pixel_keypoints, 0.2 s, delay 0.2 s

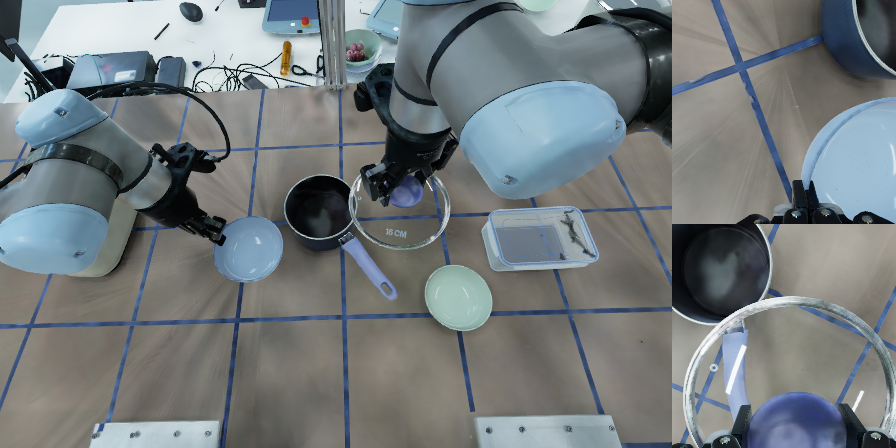R 105 -52 490, 5 42 90, 90 -42 14, 62. L -230 29 592, 24 47 85, 92 17 -35, 3. Camera 696, -5 -41 -91

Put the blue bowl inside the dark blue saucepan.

R578378500553459506575444494 L422386522446446532439445523
